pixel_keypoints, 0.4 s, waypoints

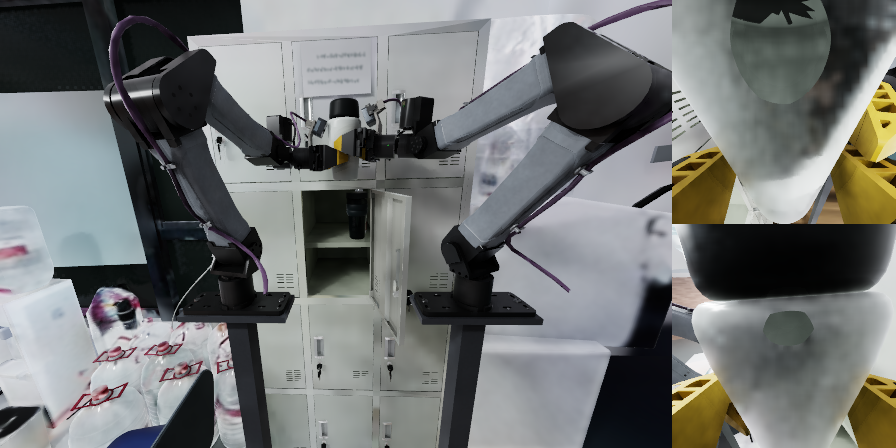R 23 -205 590, -93 -11 34, 36 -18 92, 93. L 19 -178 601, 100 0 0, 0 24 -97, 78. Camera 274, -3 -97 -23

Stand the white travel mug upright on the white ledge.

R554378498503374522515379486 L463402500508401511507404492
